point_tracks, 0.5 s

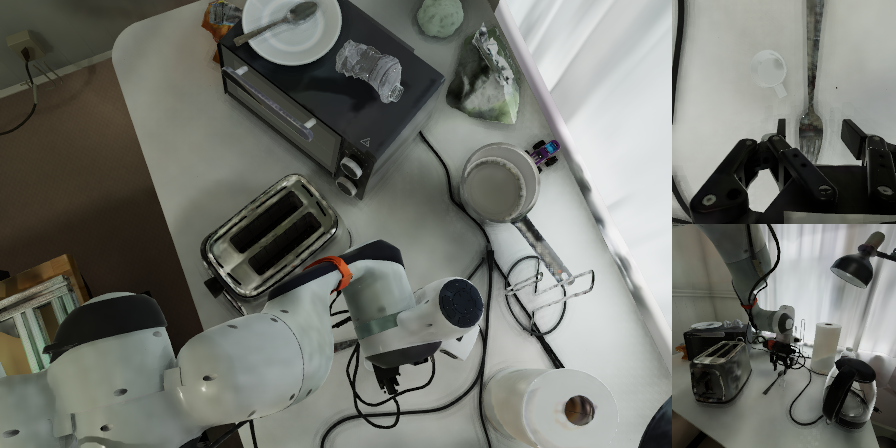R 111 197 1209, -18 26 95, -28 -94 21, 55. Camera 1256, 0 -22 -98
0: (414.1, 322.4, 1.095)
1: (401.4, 349.7, 1.201)
2: (389.5, 310.6, 1.217)

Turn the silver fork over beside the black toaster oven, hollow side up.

0: (416.2, 322.0, 1.110)
1: (403.6, 349.0, 1.216)
2: (391.7, 310.5, 1.232)
